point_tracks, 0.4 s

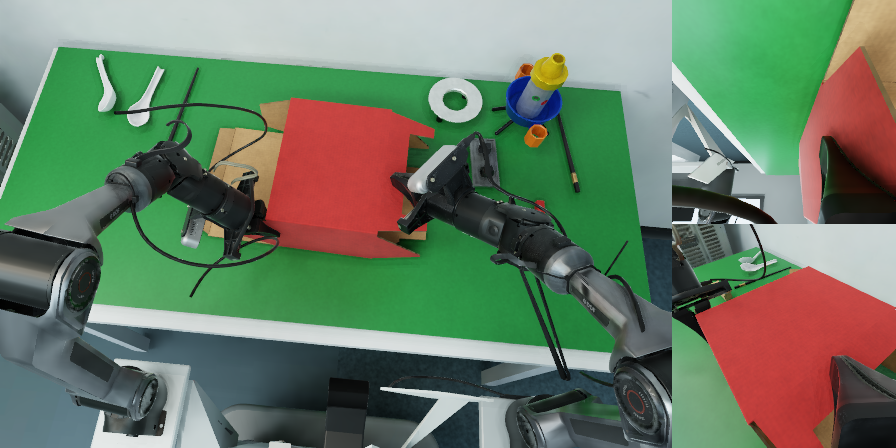R 101 -67 784, -65 -38 66, 68 -66 30, 0. L -108 12 842, 58 38 72, 14 -92 37, 3. Camera 861, 0 -38 -93
0: (463.9, 208.6, 0.705)
1: (396.7, 185.4, 0.781)
2: (405.0, 177.2, 0.787)
10: (217.6, 201.4, 0.756)
11: (272.6, 224.8, 0.846)
12: (270.0, 237.2, 0.838)

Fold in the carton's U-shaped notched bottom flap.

0: (467.9, 198.6, 0.702)
1: (401.7, 179.1, 0.783)
2: (409.9, 170.9, 0.789)
10: (216.2, 203.6, 0.758)
11: (270.8, 228.3, 0.847)
12: (268.6, 239.2, 0.840)
